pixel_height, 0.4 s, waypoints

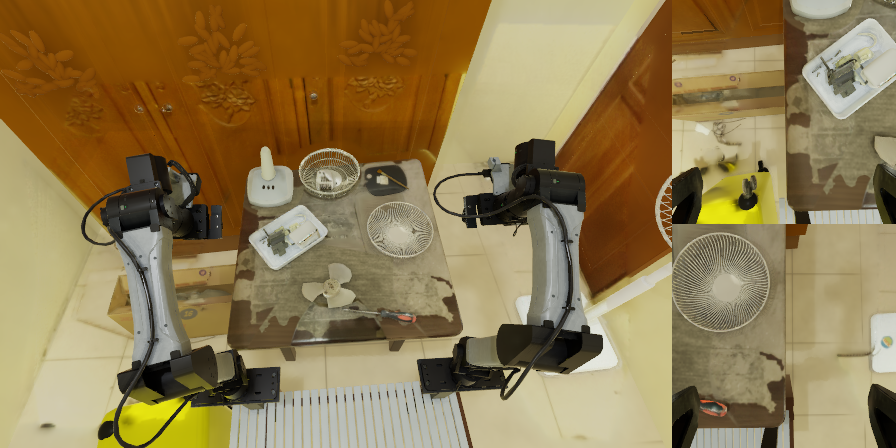R 341 641 459, -3 90 44, 100 0 7, 98. L -301 625 419, -3 87 49, 100 1 5, 98. Camera 957, 0 83 56, 100 0 0

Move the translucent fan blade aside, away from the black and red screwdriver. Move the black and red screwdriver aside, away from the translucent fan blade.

R480222300499489499495 L209230316498489497500
